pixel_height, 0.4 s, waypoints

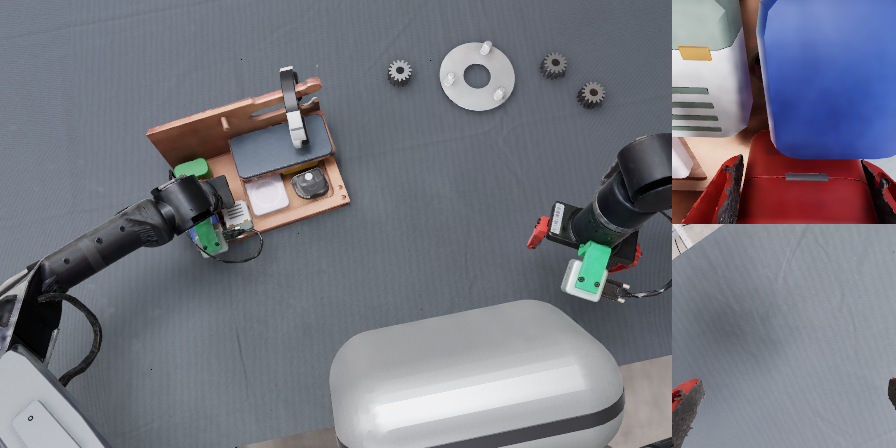R 320 821 163, -6 98 -17, -95 0 32, 98. L -227 986 296, -12 94 32, -94 -1 -34, 58. Camera 1024, 0 97 25, 100 0 0

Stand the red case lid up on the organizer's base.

R570255204501499501501 L203197037500501500510
